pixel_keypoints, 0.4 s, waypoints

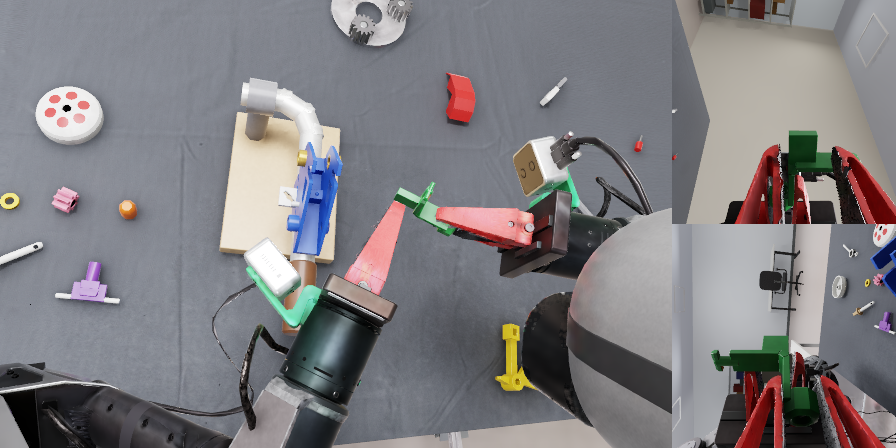R 96 1 432, -98 -20 -1, -6 25 97, 16. L 46 0 413, 43 -86 26, 7 -26 -96, 26. Camera 700, 24 -32 -92

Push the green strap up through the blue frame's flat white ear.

R749545500615498519610507482 L488715496557497491547519502
